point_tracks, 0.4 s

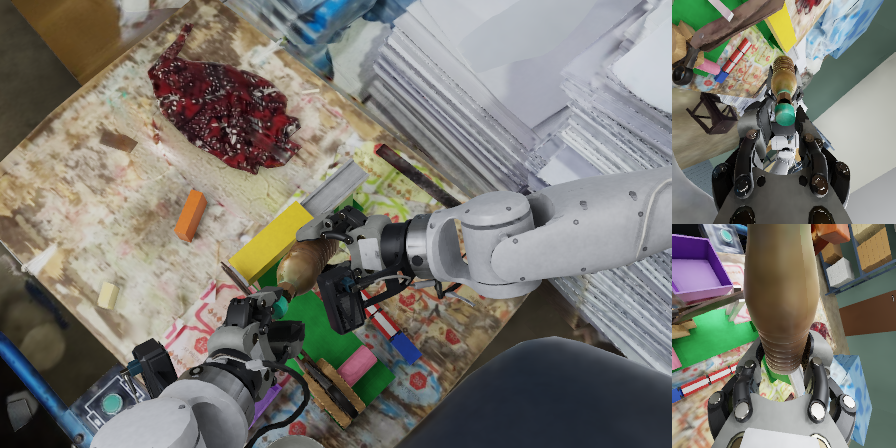R -33 33 836, -87 6 49, -25 -91 -34, 52. L -65 90 706, 26 -41 87, -24 -91 -35, 28. Camera 998, 0 -32 -95
0: (396.5, 246.4, 0.777)
1: (317.4, 275.0, 0.848)
2: (302.4, 224.5, 0.823)
10: (230.1, 376.5, 0.601)
11: (269.1, 288.8, 0.698)
12: (281.3, 327.4, 0.715)

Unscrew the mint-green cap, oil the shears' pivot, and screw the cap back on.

0: (396.5, 246.4, 0.777)
1: (313.1, 260.8, 0.841)
2: (306.7, 239.3, 0.830)
10: (233.1, 373.6, 0.605)
11: (275.5, 298.4, 0.707)
12: (280.5, 314.4, 0.714)
